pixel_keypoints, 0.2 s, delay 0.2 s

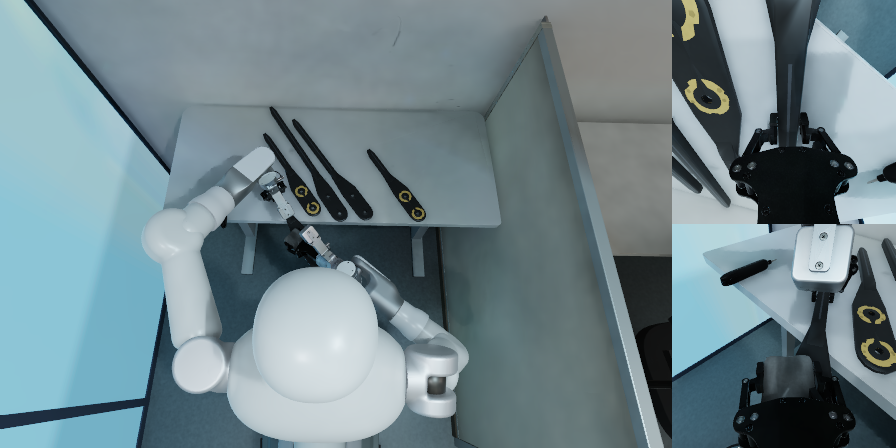R -136 48 1252, -69 -42 59, 67 -69 29, 58. L -211 -99 1316, 3 25 97, -84 53 -11, 24. Camera 1202, 2 -38 -93

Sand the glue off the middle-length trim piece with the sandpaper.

R489533511460519512472500508 L434440500438461501444455499
